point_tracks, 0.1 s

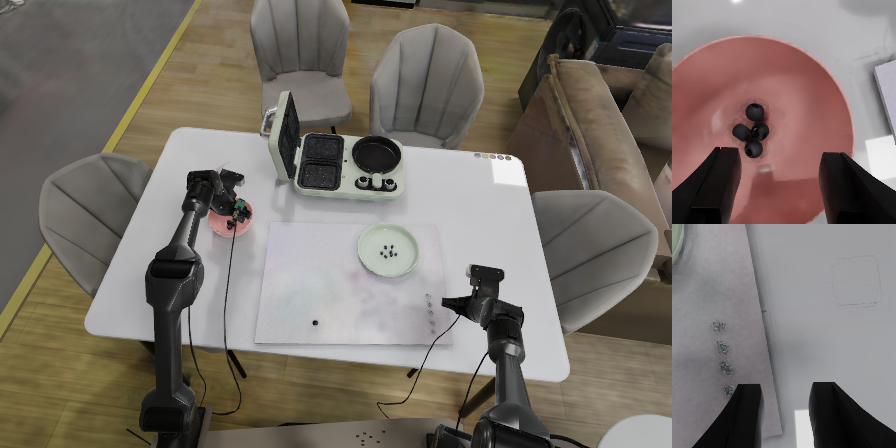R 321 194 948, 7 11 99, 98 18 -9, 23. L -299 -26 1147, 7 34 94, 92 34 -19, 41. Camera 1029, 3 -56 -83
0: (485.9, 310.7, 0.829)
1: (461.5, 303.4, 0.950)
2: (479.6, 307.0, 0.946)
10: (218.1, 198.3, 1.034)
11: (241.8, 218.6, 1.141)
12: (223.4, 211.5, 1.153)

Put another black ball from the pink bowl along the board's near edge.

0: (485.9, 310.8, 0.829)
1: (461.7, 303.6, 0.950)
2: (479.4, 307.0, 0.946)
10: (213.4, 193.8, 1.042)
11: (237.9, 212.1, 1.151)
12: (219.3, 205.0, 1.162)
